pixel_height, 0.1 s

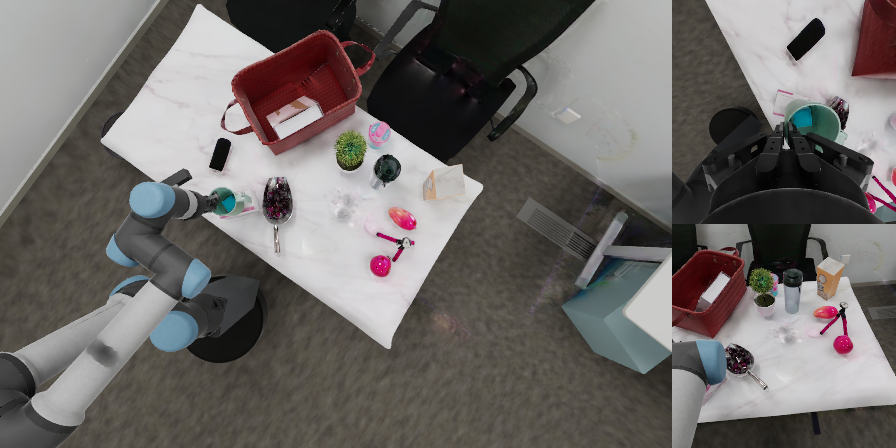R -371 948 90, 5 100 3, 86 -6 50, 5. Camera 1154, 1 100 4, 100 -1 0

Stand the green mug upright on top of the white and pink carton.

R208205205500500500495
